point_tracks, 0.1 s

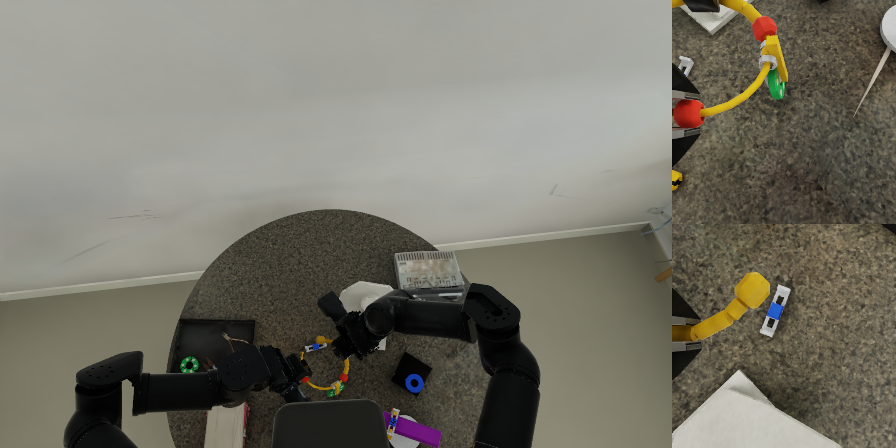R 18 341 1281, -18 44 88, 79 -47 39, 12. L -88 394 1239, 27 36 90, -80 60 0, 21. Camera 1388, 1 -48 -88
0: (351.9, 340.8, 1.175)
1: (337.9, 354.0, 1.274)
2: (347.3, 347.2, 1.287)
10: (285.5, 371.7, 1.131)
11: (295.8, 380.0, 1.239)
12: (308.4, 370.6, 1.239)

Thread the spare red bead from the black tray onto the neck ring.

0: (353.4, 343.4, 1.173)
1: (340.6, 354.9, 1.275)
2: (347.1, 351.7, 1.282)
10: (287.9, 377.8, 1.128)
11: (299.4, 383.6, 1.237)
12: (309.5, 373.2, 1.239)
